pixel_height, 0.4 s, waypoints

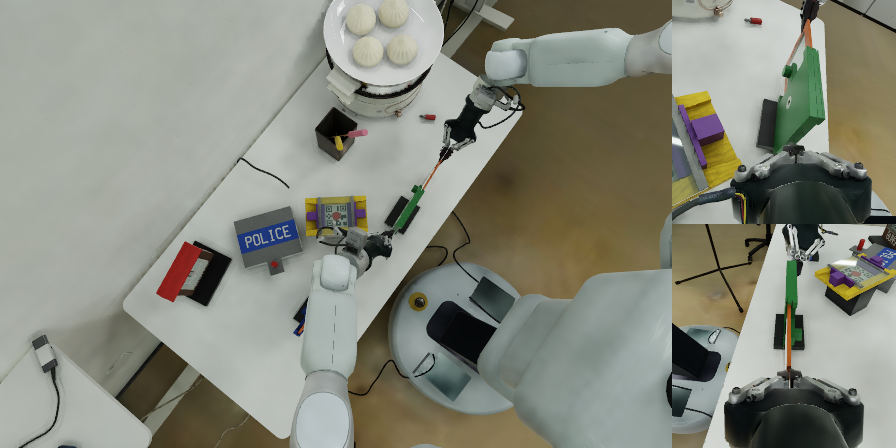R 281 1069 352, -37 72 -58, -84 0 54, 5. L 154 1099 163, 55 71 44, 81 -35 -46, 0. Camera 1176, 0 99 17, 100 0 0

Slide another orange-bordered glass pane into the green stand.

R437166107500500500495
